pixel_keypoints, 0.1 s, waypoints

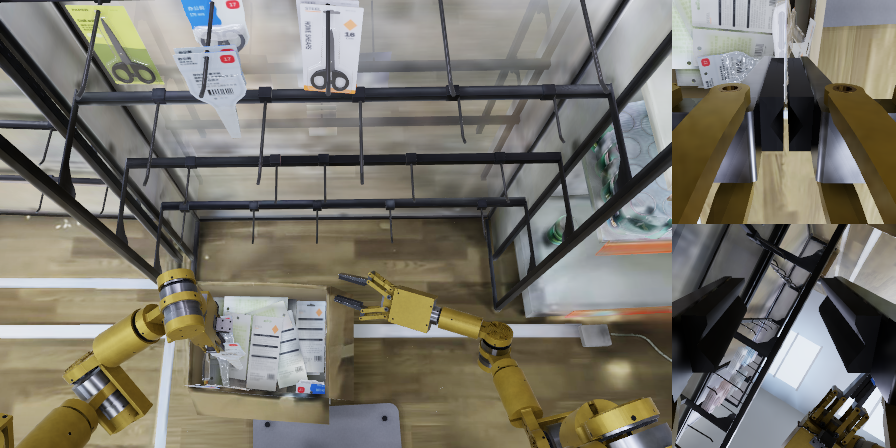R 14 153 1416, -91 -23 33, -19 97 15, 44. L -264 271 1332, 2 46 89, 0 89 -46, 2. Camera 1909, -1 -35 -94

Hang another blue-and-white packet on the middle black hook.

R525625501479586495476627503 L373656500384685501384675499
